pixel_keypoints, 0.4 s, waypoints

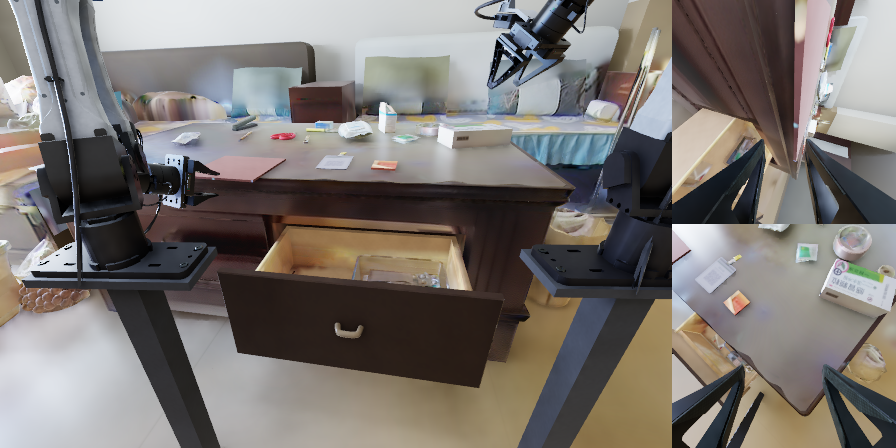R 334 -282 599, -28 53 80, 85 -25 46, 83. L -276 -88 682, 55 -3 84, 13 -98 -12, 44. Camera 225, -3 -89 -46

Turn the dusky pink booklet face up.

R723187500653287497686284502 L330429532382412525382449531
